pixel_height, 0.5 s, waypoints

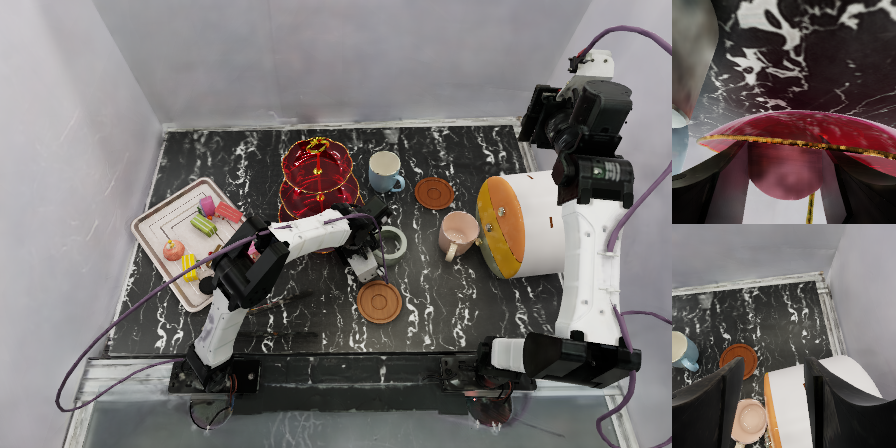R 366 557 543, 13 32 94, 99 0 -13, 48. L -1 931 522, -2 93 38, -87 17 -46, 46. Camera 965, -2 86 50, 100 3 0

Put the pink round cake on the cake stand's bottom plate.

R542119408500500500500 L346228037502500498454
